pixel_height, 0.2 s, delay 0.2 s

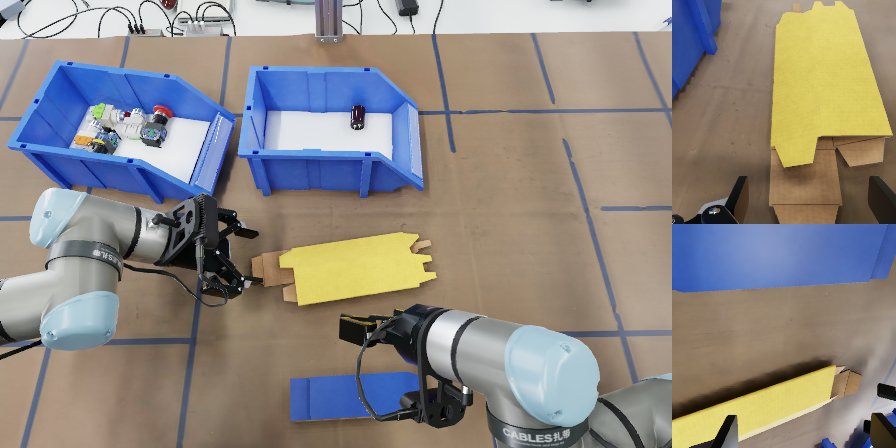R 48 653 166, -46 80 37, -89 -43 -17, 88. L -132 714 284, 70 70 11, 15 0 -99, 83. Camera 771, 0 90 44, 100 0 0

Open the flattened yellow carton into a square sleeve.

R367304110486534504500 L258258057500500500501
